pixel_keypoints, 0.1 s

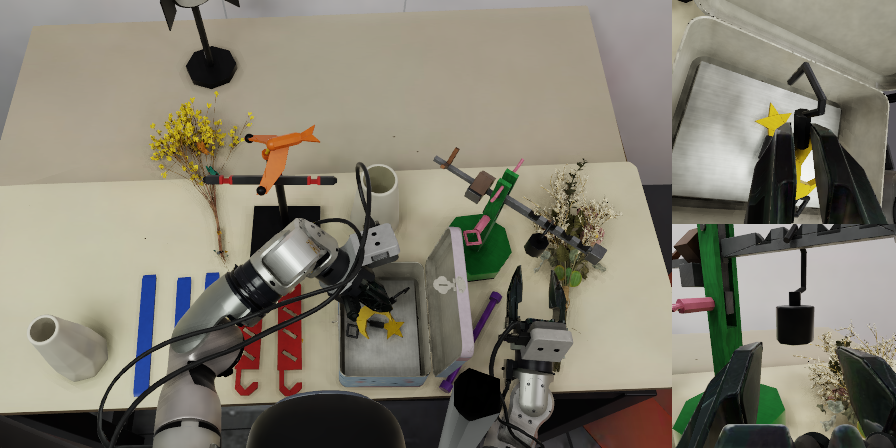R 279 72 811, 11 -97 22, 99 10 -5, 42. L 70 109 813, 68 50 54, 18 60 -78, 8. Camera 864, -1 -46 -89

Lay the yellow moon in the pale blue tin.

R696708500679574500719581500 L493560510553626513549611505
